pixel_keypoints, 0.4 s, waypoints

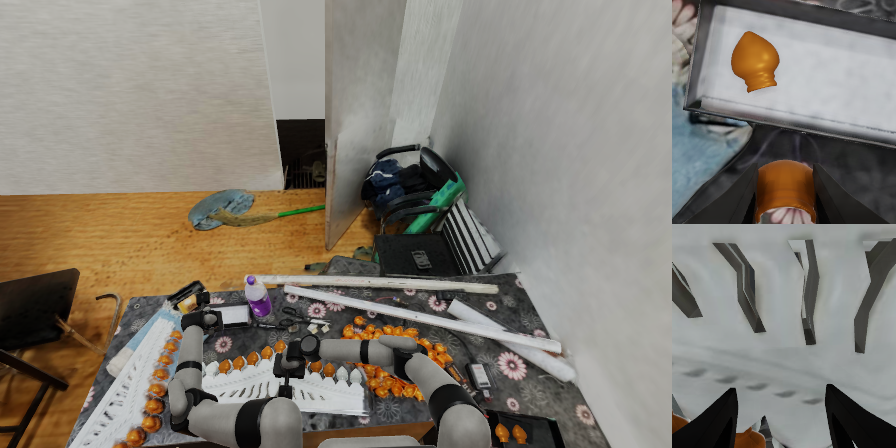R -151 513 1092, -2 69 73, -100 -4 2, 48. L -456 372 1183, -13 31 94, 96 -21 20, 29. Camera 1213, 1 -69 -73

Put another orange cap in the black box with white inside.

R454703502468723501447722502 L377640524388631524377636526
